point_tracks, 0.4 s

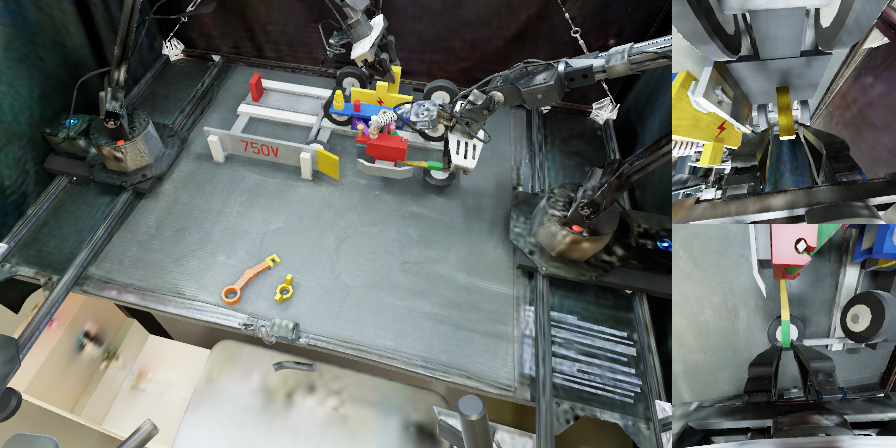R 230 -121 877, -19 43 88, 22 -86 46, 11. L 132 -340 953, 56 60 57, 27 -78 56, 34. Camera 708, -1 -59 -81
0: (474.1, 129.9, 0.771)
1: (445.7, 171.9, 0.870)
2: (447.2, 159.9, 0.884)
10: (366.8, 27.7, 0.884)
11: (396.5, 67.0, 0.968)
12: (392.0, 80.7, 0.938)

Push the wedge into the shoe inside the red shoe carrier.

0: (469.5, 129.2, 0.772)
1: (441.9, 168.9, 0.873)
2: (442.9, 161.3, 0.882)
10: (366.0, 26.0, 0.883)
11: (395.4, 67.3, 0.961)
12: (392.6, 76.5, 0.941)
